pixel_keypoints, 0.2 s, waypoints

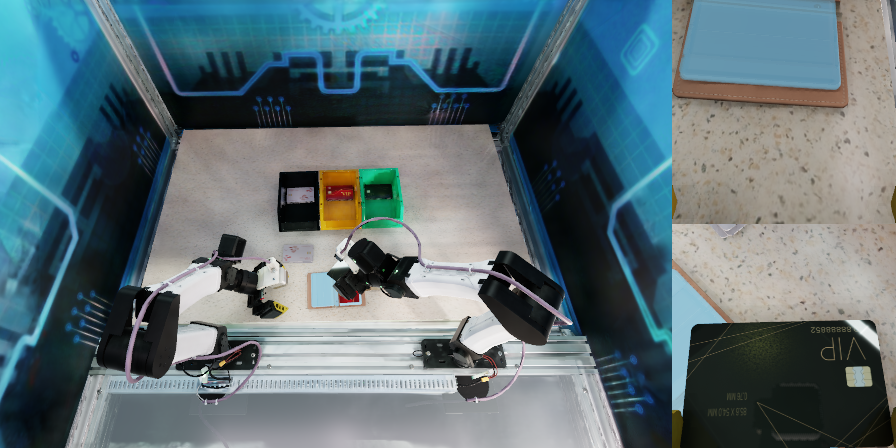R 38 129 970, -44 6 90, 65 -67 36, 84. L -138 181 947, 77 32 55, 7 81 -58, 88. Camera 942, -1 -50 -86

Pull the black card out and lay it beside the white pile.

R526569498494566510523540495 L405577490448623485450560483
